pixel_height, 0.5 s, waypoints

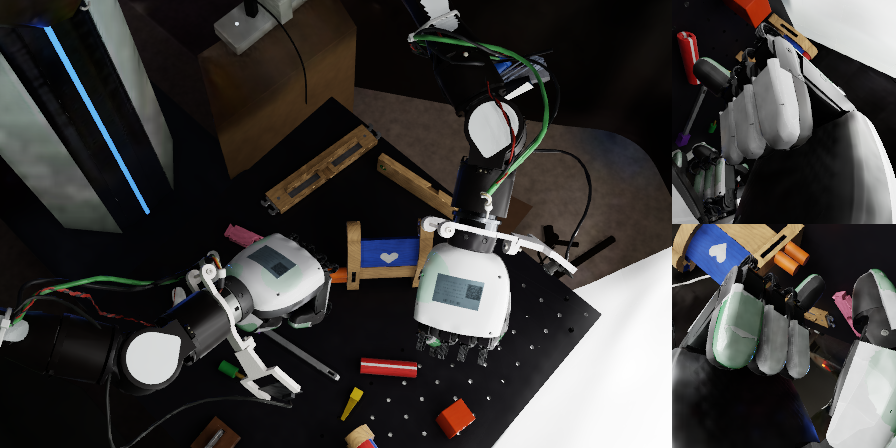R -60 846 268, -9 93 35, -76 16 -63, 24, tips 38 97 70, 39 47 74, 24 75 5, 40 72 -8, 55 70 -20. L 136 813 243, -17 98 7, -25 2 -97, 24, tips 17 -98 81, 18 -47 82, 14 -73 18, 31 -73 7, 48 -74 -3. Camera 913, 0 91 41, 100 0 0

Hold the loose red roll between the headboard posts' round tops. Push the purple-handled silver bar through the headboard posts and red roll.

R261308058467481482507t500500500i500500500 L404364045501482519506t500501500i500499500
